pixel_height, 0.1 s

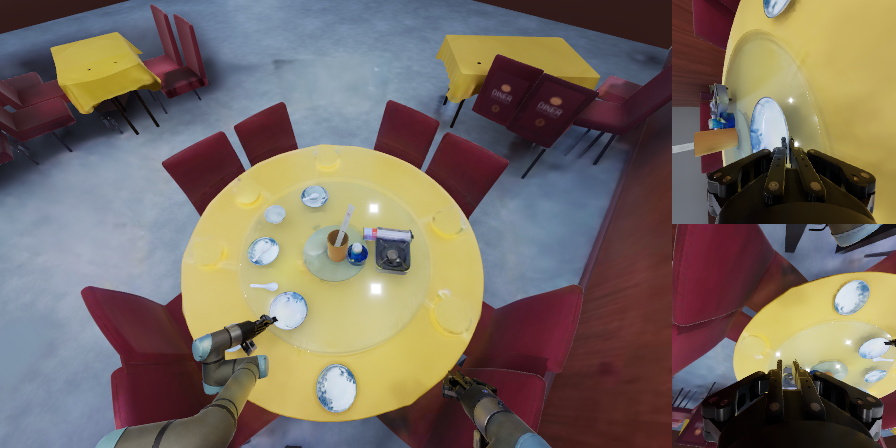R 330 818 39, 2 89 46, -100 0 5, 19. L -269 1161 265, 61 65 45, -51 76 -39, 5. Camera 1224, 0 83 55, 100 0 0

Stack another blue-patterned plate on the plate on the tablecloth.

R455376407500500500501 L272318101501500500495
